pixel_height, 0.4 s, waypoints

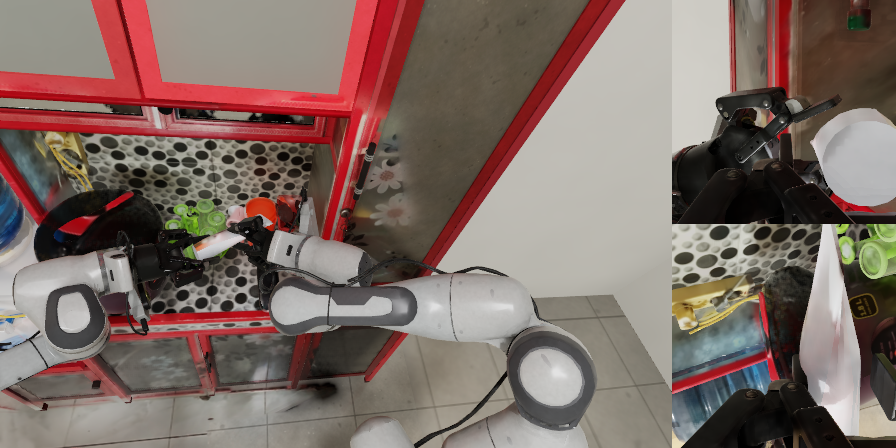R -107 759 529, -78 43 45, 28 89 -37, 43. L -156 759 491, 86 19 48, -49 1 87, 60. Camera 1095, 13 78 61, 99 -17 0

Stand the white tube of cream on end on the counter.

R236239335500499500460 L210248335500499500527
